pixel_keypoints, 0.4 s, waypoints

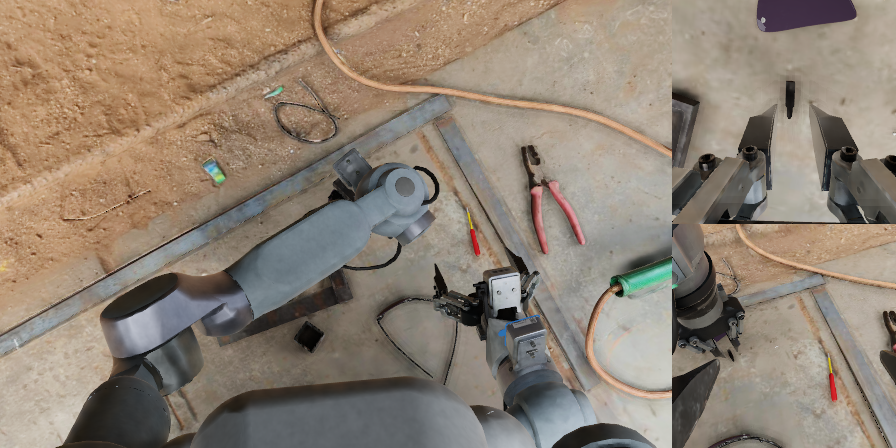R 189 46 1249, -20 -63 75, 97 -22 7, 101. L 50 0 1447, -8 12 99, 75 -65 13, 20. Camera 1436, 0 -21 -98

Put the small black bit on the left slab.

L536487509531494507522505509
